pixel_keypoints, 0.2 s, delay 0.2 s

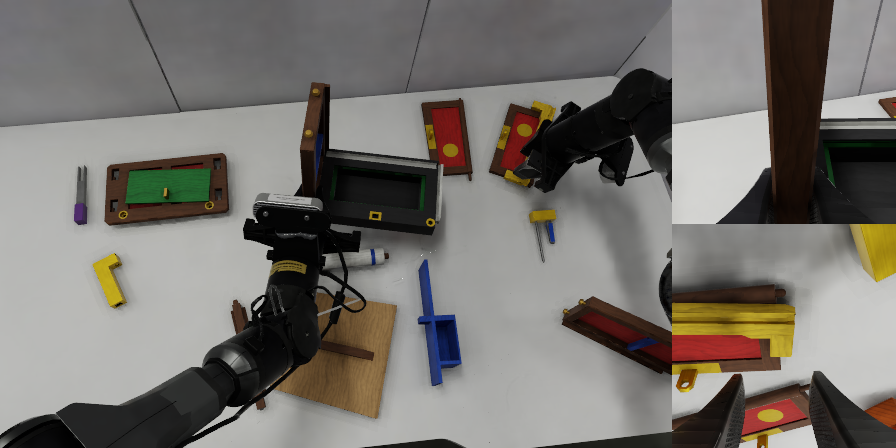R 298 -96 790, -30 21 93, -43 84 -32, 34. L -35 -38 677, 10 -73 68, 99 12 -2, 16. Camera 760, 1 -37 -93

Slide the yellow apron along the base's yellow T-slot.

R739374518687398514678435515 L460563500481459500467457500
